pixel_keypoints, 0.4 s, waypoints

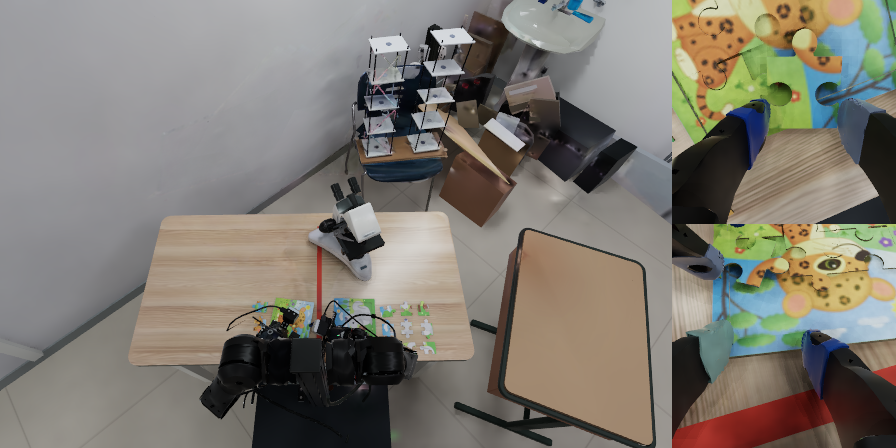R -97 381 1301, -84 4 54, 27 -83 48, 40. L -167 386 1290, 16 23 96, 87 43 -25, 38. Camera 1329, 1 -51 -86

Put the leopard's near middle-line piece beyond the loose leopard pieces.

R505673504475683507481654511 L442666490458667492447656490
